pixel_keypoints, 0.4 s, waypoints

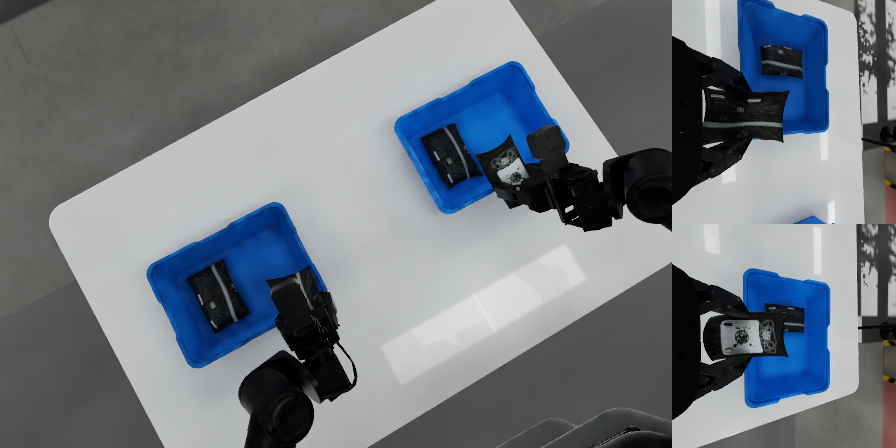R 359 -97 1074, -20 -24 95, 88 -47 7, 63. L -66 156 1037, -18 -25 95, 89 -44 5, 70. Camera 1167, 0 -15 -99

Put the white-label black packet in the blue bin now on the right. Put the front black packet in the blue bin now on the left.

R703361529662364528679350526 L434604526441563522420581524
